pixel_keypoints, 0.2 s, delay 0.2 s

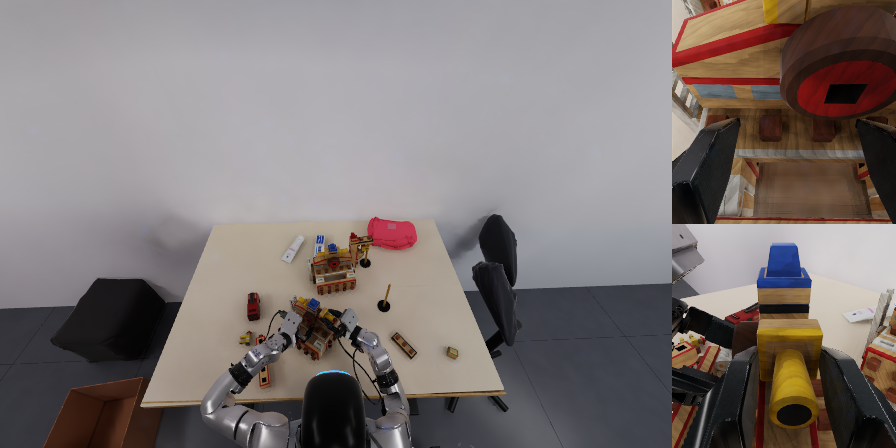R -32 305 882, -84 -37 39, 54 -60 59, 31. L -111 347 923, 47 -17 87, 84 39 -38, 66. Camera 1004, 1 -70 -72

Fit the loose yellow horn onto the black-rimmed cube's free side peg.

R520664501488639510492632490 L449674509481657506459636510
